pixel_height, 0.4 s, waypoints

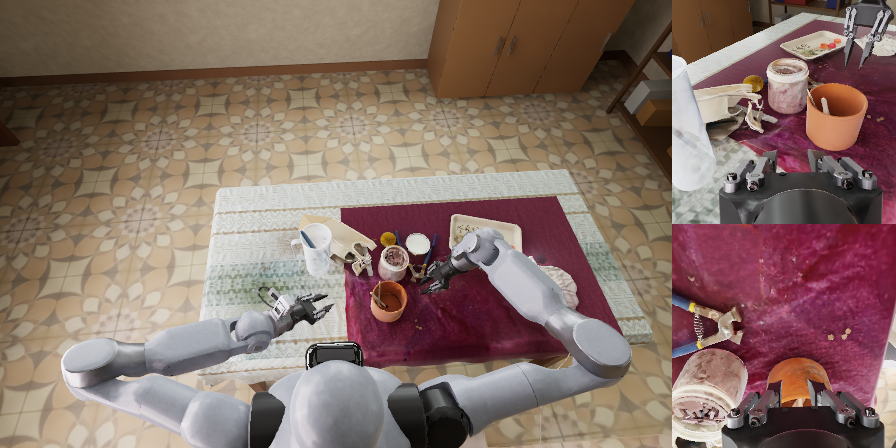R 275 1162 517, -42 91 -4, 3 -3 -100, 30. L -27 1133 465, 64 57 51, 62 0 -78, 35. Camera 1281, 0 83 55, 100 0 0

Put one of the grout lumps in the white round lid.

R418306081496534460501 L329301148500500500501
